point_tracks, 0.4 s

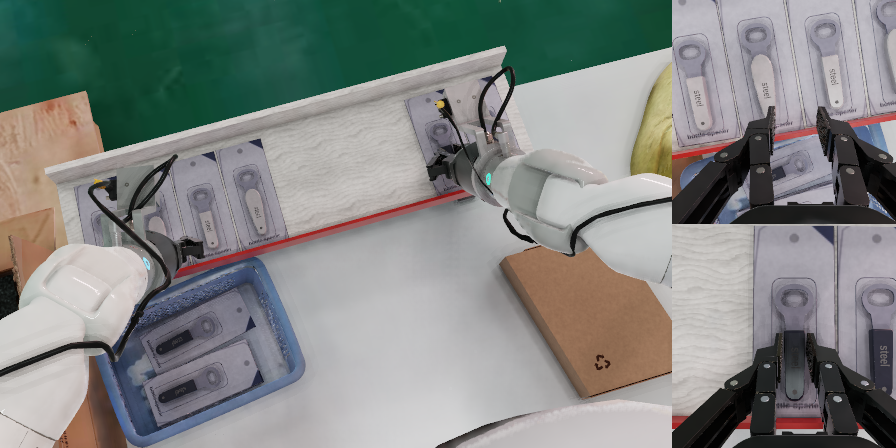R 168 -104 1161, -12 -20 97, 96 -28 6, 20. L -223 29 1067, -2 -9 100, 99 -11 1, 34. Camera 1201, 0 -28 -96
0: (473.8, 163.5, 1.044)
1: (437.1, 157.1, 1.159)
2: (462.7, 149.7, 1.162)
10: (152.8, 256.4, 0.948)
11: (191.0, 243.0, 1.068)
12: (151.6, 247.5, 1.067)

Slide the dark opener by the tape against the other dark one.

0: (473.6, 162.5, 1.046)
1: (443.2, 153.7, 1.162)
2: (456.1, 150.0, 1.163)
10: (146.5, 258.5, 0.943)
11: (186.6, 244.6, 1.063)
12: (146.6, 248.8, 1.063)
